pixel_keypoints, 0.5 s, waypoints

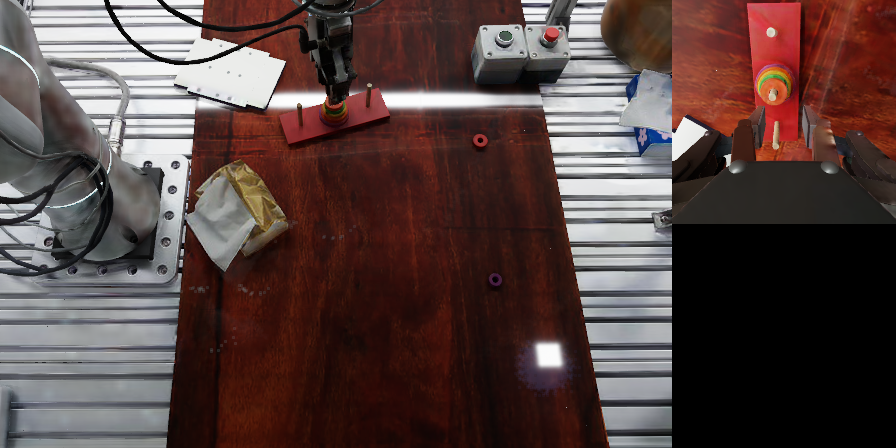R -8 -210 887, 0 38 93, 30 88 -36, 34. Camera 847, 0 -38 -93

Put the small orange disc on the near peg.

R497214506493276503502311507
